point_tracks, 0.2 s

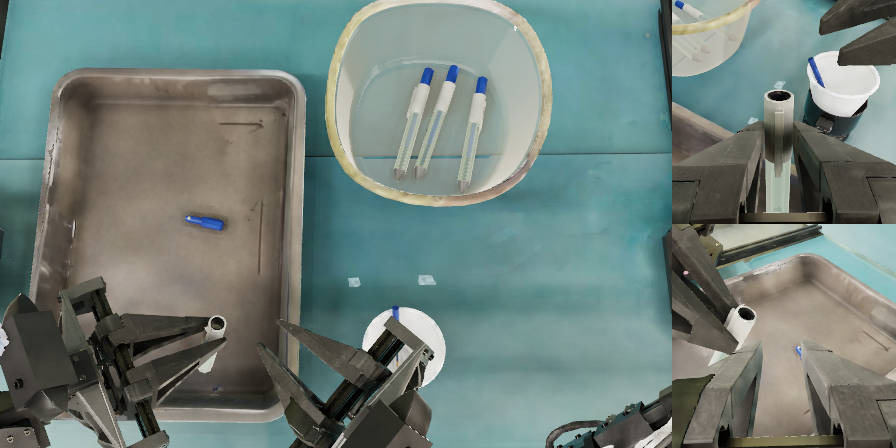R -48 96 597, -72 -56 40, 64 -77 7, 21. L -110 97 632, 85 -30 43, 46 82 -33, 14. Camera 812, 0 -26 -97
0: (386.9, 440.1, 0.549)
1: (261.4, 359.8, 0.595)
2: (293.6, 321.0, 0.598)
10: (70.7, 390.0, 0.580)
11: (217.4, 352.6, 0.627)
12: (202.0, 318.7, 0.638)

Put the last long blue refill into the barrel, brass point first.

0: (398.4, 426.7, 0.541)
1: (275.1, 353.2, 0.600)
2: (303.6, 311.7, 0.598)
10: (70.8, 390.2, 0.580)
11: (214.3, 345.7, 0.629)
12: (205.1, 325.6, 0.635)
